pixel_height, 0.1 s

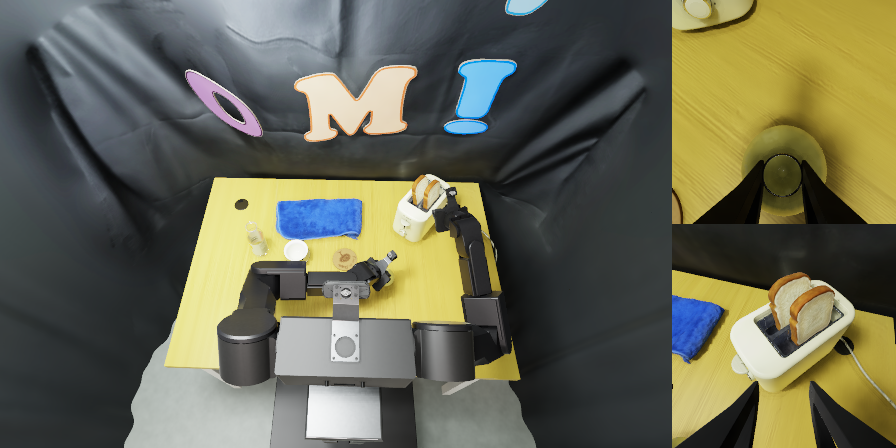R 327 1000 670, -19 61 77, 97 0 24, 37. L 154 1197 537, 49 79 37, 58 2 -81, 27. Camera 1264, -1 85 53, 100 1 0

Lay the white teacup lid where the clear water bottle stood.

R440211264500500500499 L384276047499500502496
